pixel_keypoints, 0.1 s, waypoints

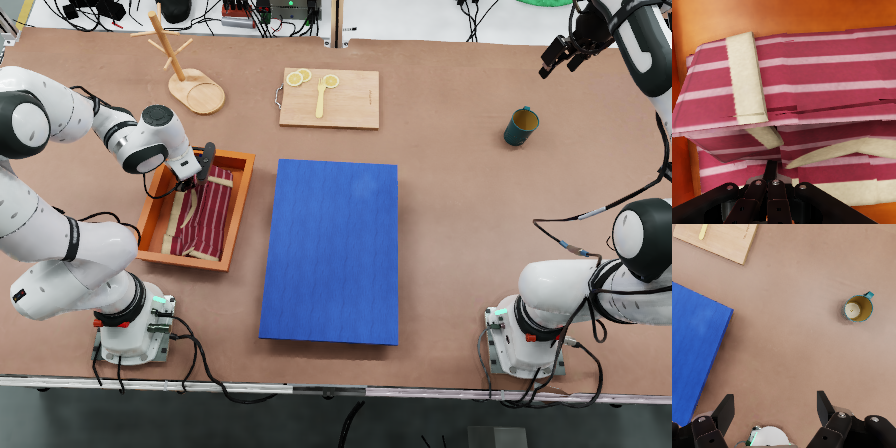R 477 -329 1000, -18 42 89, 90 -28 32, 79. L -444 -121 1417, -6 40 92, -15 90 -40, 0. Camera 1282, 2 -40 -92

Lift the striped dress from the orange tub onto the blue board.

R756207500702280501735268499 L354415495362449496364440496
